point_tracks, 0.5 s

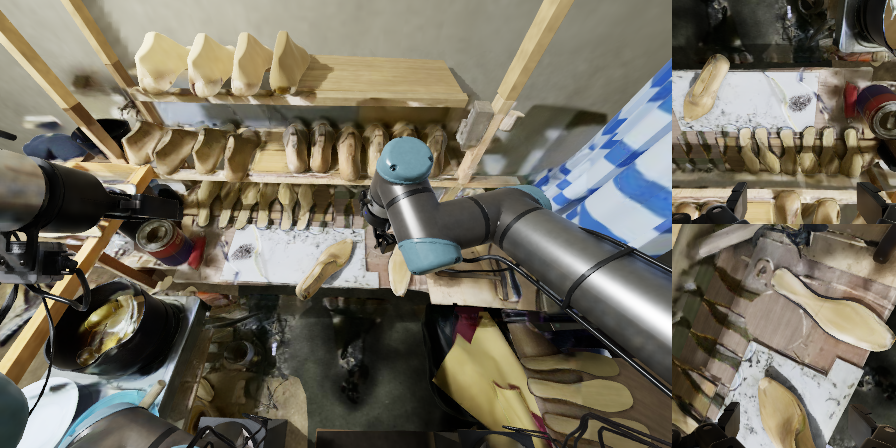R 91 18 644, -3 36 93, 35 88 -33, 88. L -299 -18 409, 5 7 100, -100 -2 5, 88. Camera 752, -2 -57 -82
0: (380.2, 212.1, 0.532)
1: (363.0, 212.9, 0.661)
2: (379.5, 249.7, 0.626)
10: (74.5, 201.5, 0.289)
11: (123.4, 212.5, 0.412)
12: (186.1, 213.9, 0.406)

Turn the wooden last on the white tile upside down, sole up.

0: (315.6, 252.6, 0.574)
1: (304.1, 252.5, 0.698)
2: (334.6, 275.6, 0.674)
